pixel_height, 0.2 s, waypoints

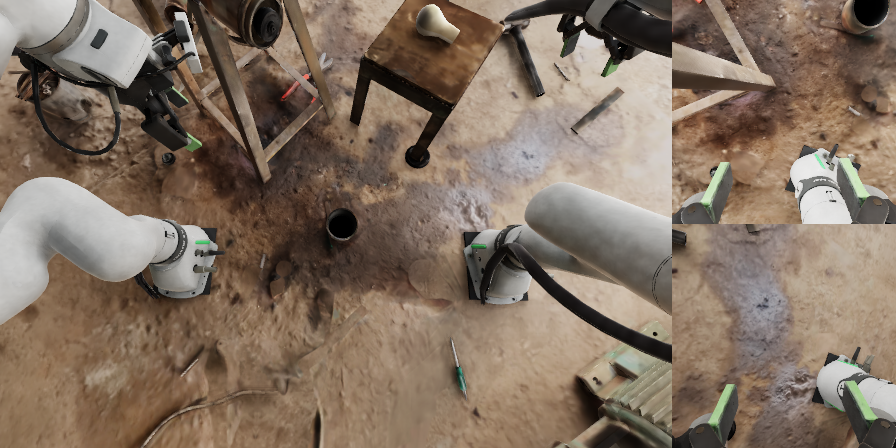R 509 459 427, 39 89 -24, 35 -39 -85, 91. L -270 426 271, 14 99 3, 37 -2 -93, 91. Camera 809, -1 98 20, 100 1 0

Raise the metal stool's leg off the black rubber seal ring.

R579059346481538501500 L237138365496538509500
